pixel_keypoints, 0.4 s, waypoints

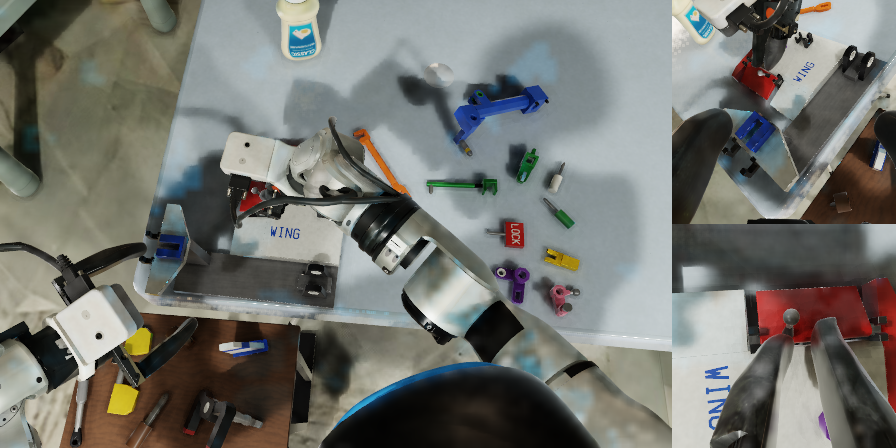R -83 -42 675, -48 12 87, 20 -95 25, 20. L -171 64 516, 60 -40 69, 54 84 2, 78. Camera 661, 0 -35 -94

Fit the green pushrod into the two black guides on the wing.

R495409432446463444453422443 L210701500355657499302534500
